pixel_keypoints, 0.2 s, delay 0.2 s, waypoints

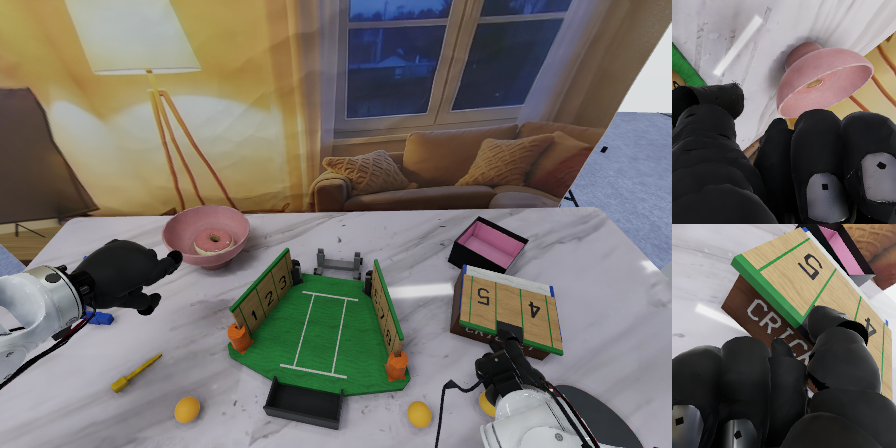R 290 209 549, 9 -69 72, -1 -73 -69, 28, tips -57 -111 190, -46 -149 201, -50 -116 104, -25 -109 113, -14 -106 107. L -297 100 514, 16 51 85, 11 -86 50, 32, tips -24 117 209, -10 147 210, -23 116 122, -2 109 119, 11 106 111. Camera 619, -2 -72 -69

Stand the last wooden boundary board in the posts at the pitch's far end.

R683772522655673521665651516t501499500i500500500 L268544500331565502317614497t502501499i500500500
